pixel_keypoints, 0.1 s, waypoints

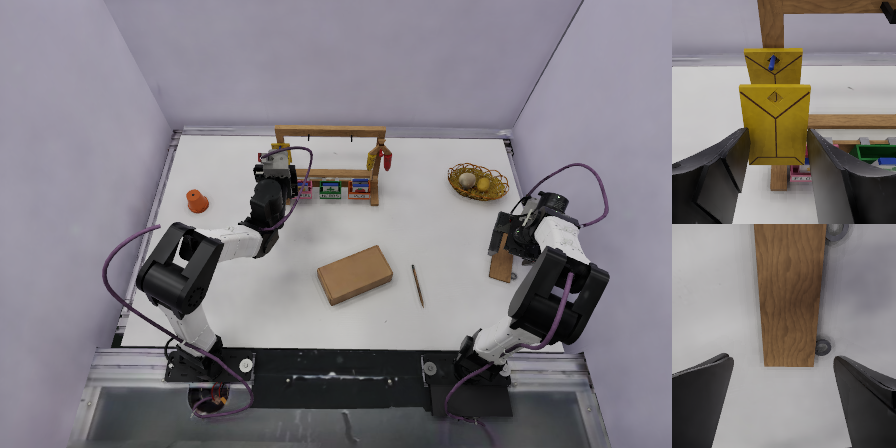R 459 81 1002, 11 19 98, 94 30 -16, 81. L -148 -141 1004, 0 -83 56, 100 2 2, 49. Camera 974, 1 -50 -87

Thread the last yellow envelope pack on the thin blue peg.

R689537499654537499690554499 L441468495455412490434412491
